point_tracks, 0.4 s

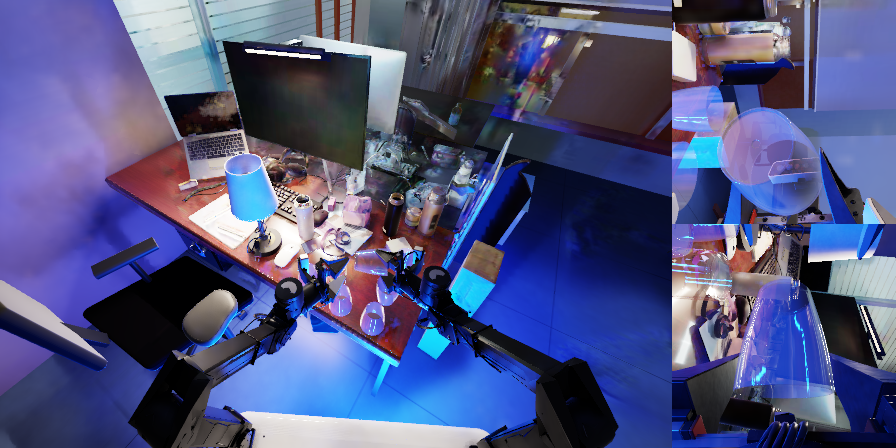R 122 107 776, -63 -45 63, -15 -73 -67, 73. L 21 127 751, 73 -47 49, 6 -67 -74, 87. Camera 846, 0 -69 -73
0: (413.0, 286.4, 0.701)
1: (379.6, 271.3, 0.807)
2: (378.1, 250.6, 0.745)
10: (309.4, 296.1, 0.692)
11: (345.2, 258.8, 0.711)
12: (341.9, 280.1, 0.790)

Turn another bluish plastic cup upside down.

0: (414.3, 289.1, 0.706)
1: (376.8, 269.4, 0.790)
2: (379.4, 254.8, 0.740)
10: (311.7, 297.9, 0.691)
11: (347.4, 260.3, 0.706)
12: (346.2, 282.6, 0.784)
